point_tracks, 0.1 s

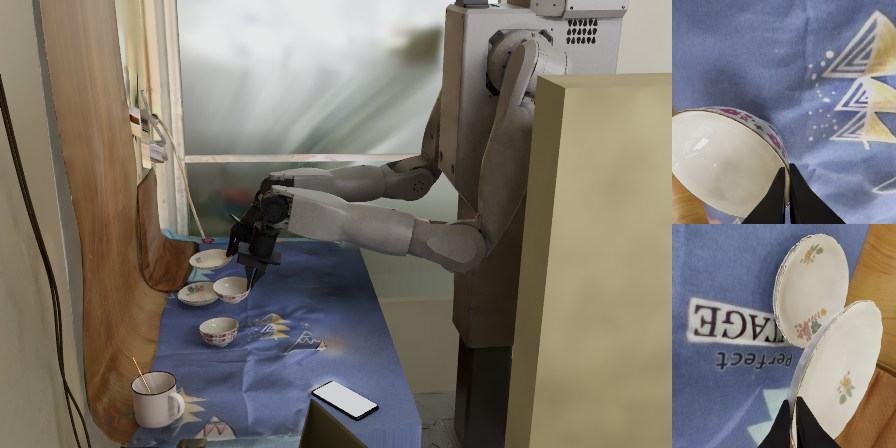R -286 80 2091, -57 82 1, -70 -47 -54, 4. L -203 147 1840, -29 90 32, 96 26 13, 3. Base. Camera 892, 0 -94 -34
0: (255.2, 217.1, 2.089)
1: (233.3, 255.8, 2.097)
2: (226.4, 251.7, 2.084)
10: (263.5, 240.6, 1.801)
11: (254.8, 287.1, 1.841)
12: (245.5, 284.7, 1.838)
base: (0.000, 0.000, 0.000)

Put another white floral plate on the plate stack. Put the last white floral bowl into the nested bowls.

0: (247.9, 215.4, 2.069)
1: (226.0, 254.7, 2.073)
2: (220.2, 251.4, 2.062)
10: (256.7, 241.3, 1.778)
11: (248.0, 288.5, 1.817)
12: (239.6, 286.5, 1.814)
